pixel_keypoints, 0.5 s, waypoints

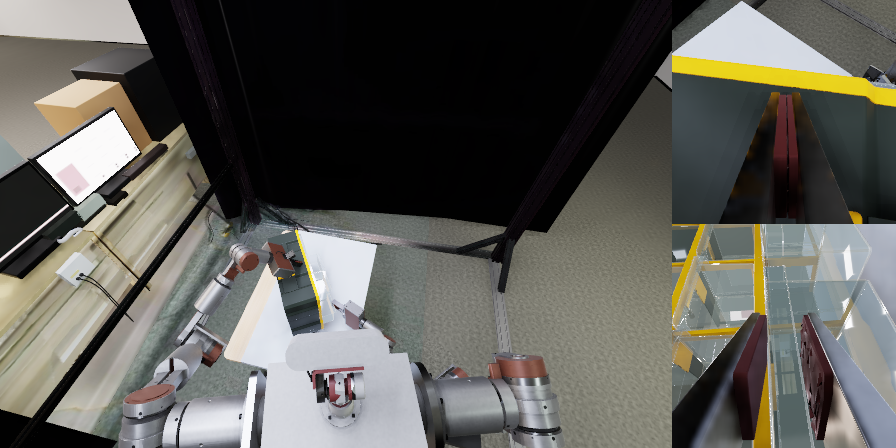R -5 379 1403, -77 -39 50, 6 74 67, 15. L -160 173 1279, 64 24 73, 45 65 -61, 0. Camera 1387, -3 -67 -74

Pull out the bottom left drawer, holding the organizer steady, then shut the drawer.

R521639501501616505500620498 L442553500464562500462557500
